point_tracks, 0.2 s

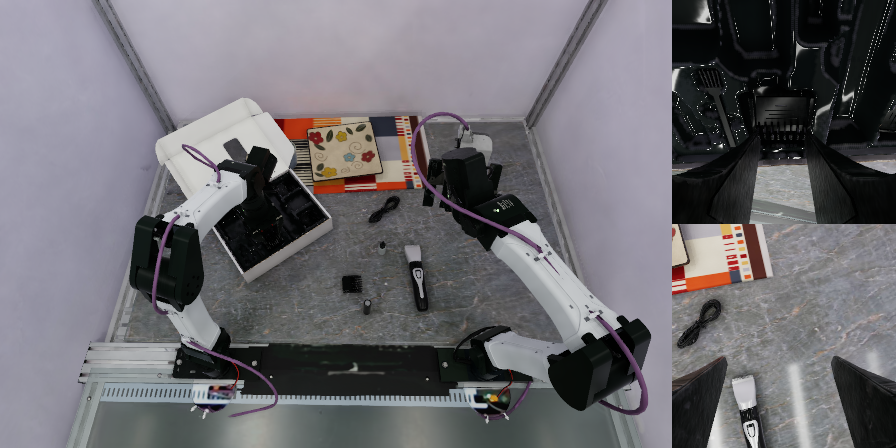R 259 -71 853, 17 -42 89, 98 11 -13, 86. L -169 26 996, -1 38 93, 82 -53 23, 35. Camera 944, -3 -49 -87
0: (460.8, 213.3, 0.747)
1: (429.7, 188.8, 0.860)
2: (479.5, 193.8, 0.846)
10: (261.8, 215.4, 0.885)
11: (278.8, 228.4, 1.002)
12: (260.3, 240.0, 0.989)

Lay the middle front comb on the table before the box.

0: (460.8, 213.2, 0.746)
1: (429.7, 188.8, 0.860)
2: (479.5, 193.8, 0.846)
10: (261.7, 211.6, 0.839)
11: (280.5, 226.5, 0.955)
12: (261.1, 235.1, 0.948)
